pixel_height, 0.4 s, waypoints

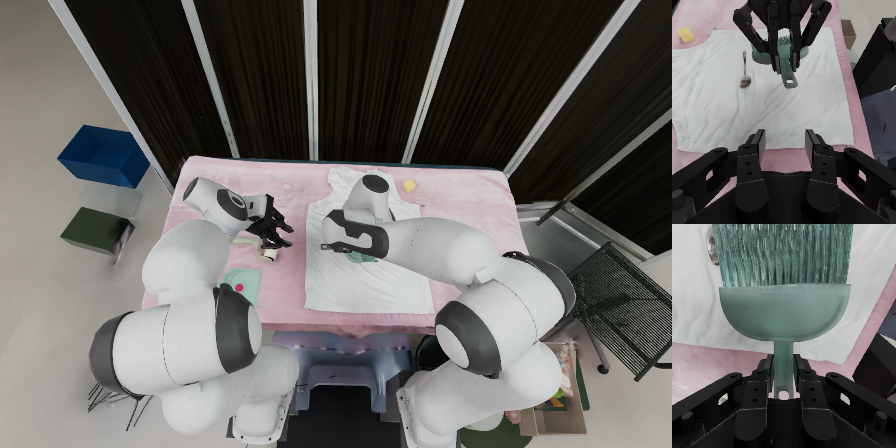R 25 987 497, -26 96 -3, 16 1 -99, 19. L -131 938 499, 64 77 1, -2 3 -100, 40. Camera 1164, 2 86 50, 100 -2 0

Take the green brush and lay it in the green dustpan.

R322244168499515503481 L291237217496497502499
